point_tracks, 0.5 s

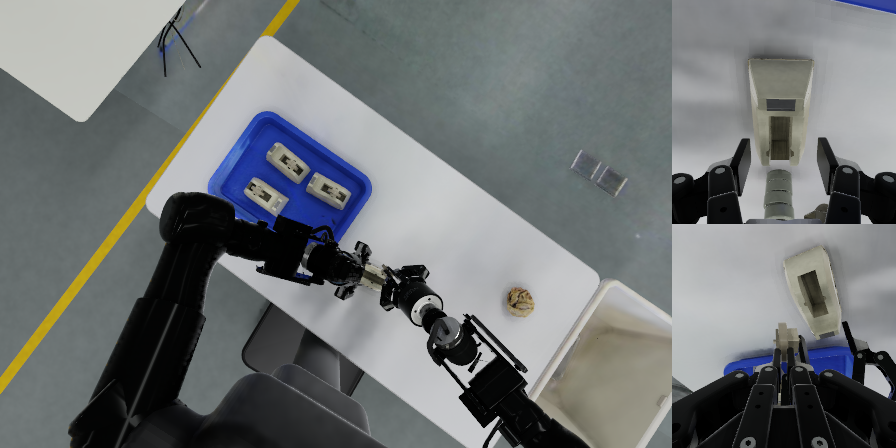R 128 116 858, -30 -32 90, -75 66 -2, 8. L 67 124 922, 36 18 91, 41 -91 2, 55. Camera 1003, 0 -3 -100
0: (415.1, 298.6, 0.751)
1: (394.3, 269.2, 0.859)
2: (385.5, 277.0, 0.858)
10: (346.4, 269.4, 0.813)
11: (368.2, 259.3, 0.923)
12: (356.3, 286.1, 0.921)

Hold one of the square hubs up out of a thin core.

0: (419.5, 298.2, 0.730)
1: (403.6, 265.1, 0.837)
2: (395.6, 268.4, 0.837)
10: (334.8, 267.7, 0.809)
11: (369.9, 258.1, 0.895)
12: (366.4, 277.7, 0.897)
